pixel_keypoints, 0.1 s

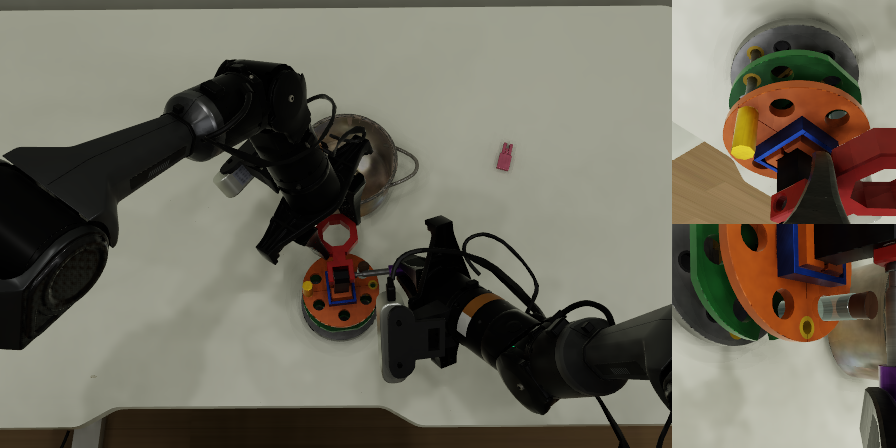R 78 52 807, -46 -32 83, -8 -91 -40, 12. L -3 7 819, 30 56 77, 62 -73 29, 46. Camera 885, 0 -37 -93

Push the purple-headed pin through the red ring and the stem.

R636641499569587497568556500 L461407500514480499481539501
